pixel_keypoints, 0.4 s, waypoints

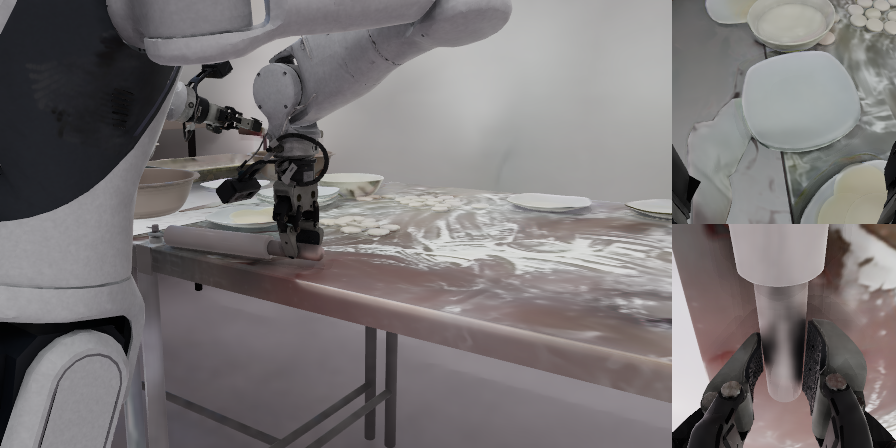R -61 42 960, 0 98 20, 49 -18 85, 26. L -206 -220 1368, 68 15 72, 70 18 -69, 120. Camera 257, 0 -98 -20

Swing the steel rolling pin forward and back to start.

R455428486448547488464539484
